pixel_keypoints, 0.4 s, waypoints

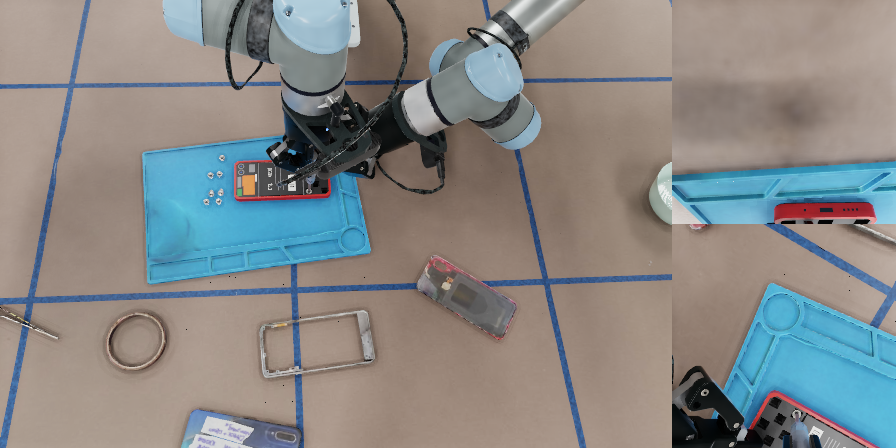R -37 -87 808, -5 41 91, -84 47 -26, 15. L -15 -109 899, -75 31 58, 6 91 -40, 22. Camera 805, 5 -41 -91

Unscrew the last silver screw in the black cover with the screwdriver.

R475346509479410506469419510 L548360501492418503490390501
